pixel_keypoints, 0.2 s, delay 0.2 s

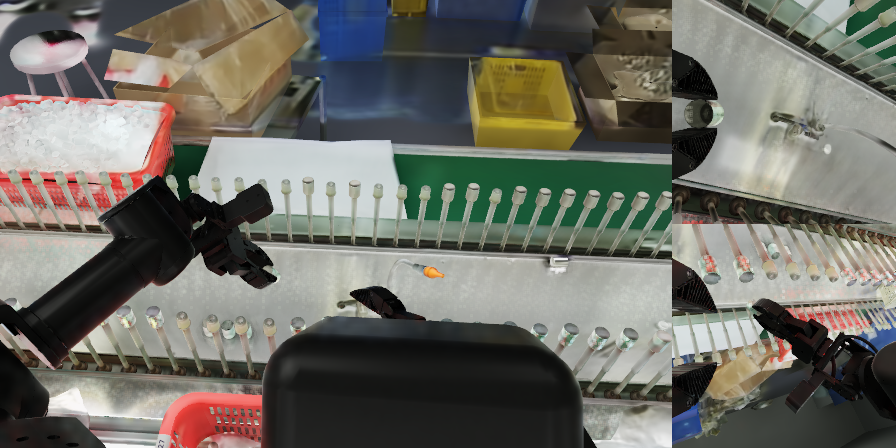R 32 127 788, -57 -34 75, 16 -94 -30, 44. L -132 91 1015, 46 41 79, 30 76 -57, 25. Camera 1063, 0 -67 -75

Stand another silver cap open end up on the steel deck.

R577693498519662500526600499 L406560537429620535427597530
